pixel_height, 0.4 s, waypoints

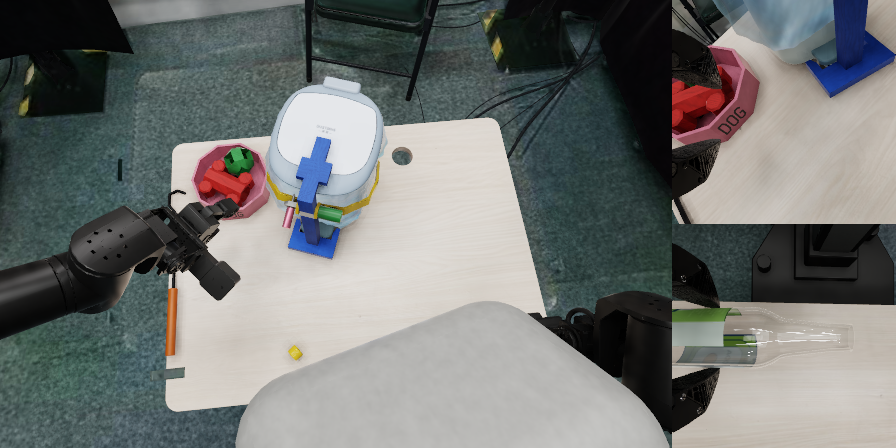R 298 813 26, -16 99 -2, -11 0 99, 61. L -228 820 280, 17 89 43, -69 41 -59, 51. Camera 914, 0 95 31, 100 0 0

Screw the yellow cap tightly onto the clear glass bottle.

R456334132495501548459 L238258086524543512499
